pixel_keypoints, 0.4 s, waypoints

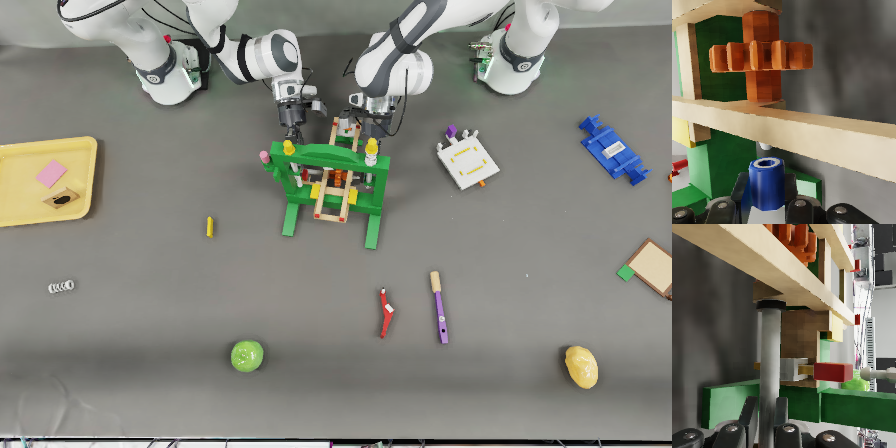R -105 -159 1114, 11 99 10, -10 11 -99, 12. L 94 -131 1092, -9 89 45, 15 -44 89, 22. Camera 1061, -4 -32 -95

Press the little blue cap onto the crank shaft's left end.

R459349500465415494464414505 L537364501532427492531431510
